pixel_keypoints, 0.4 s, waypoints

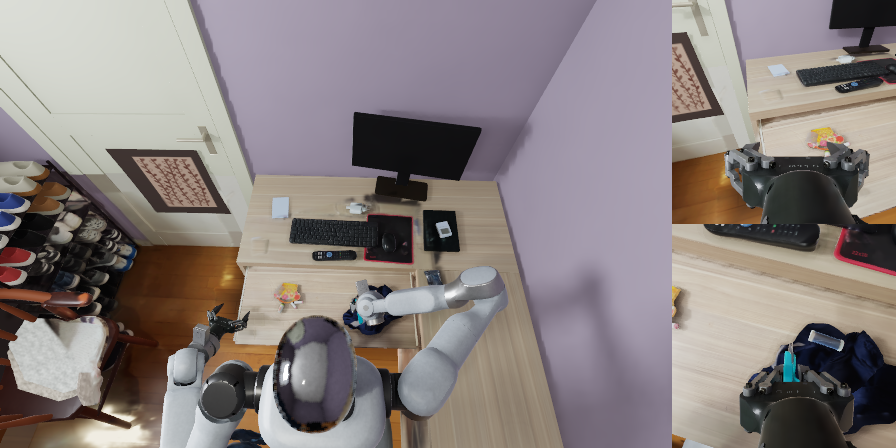R 92 329 1415, -7 21 98, 97 -20 11, 22. L -361 303 1259, 22 -37 90, 96 24 -14, 102. Camera 1422, -2 -53 -85

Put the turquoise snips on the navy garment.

R526622506515624505529618507
